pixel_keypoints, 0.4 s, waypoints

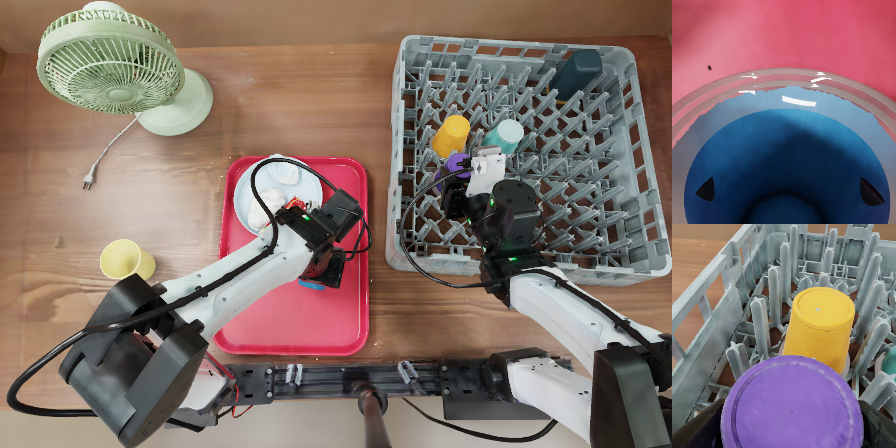R 230 -99 720, -13 -72 68, 99 -15 4, 57. L -39 88 746, 2 29 96, 98 20 -8, 62. Camera 783, -1 -30 -96

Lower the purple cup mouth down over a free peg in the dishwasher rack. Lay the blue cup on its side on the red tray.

R646490511600428512645418511 L476550516506580512454563512
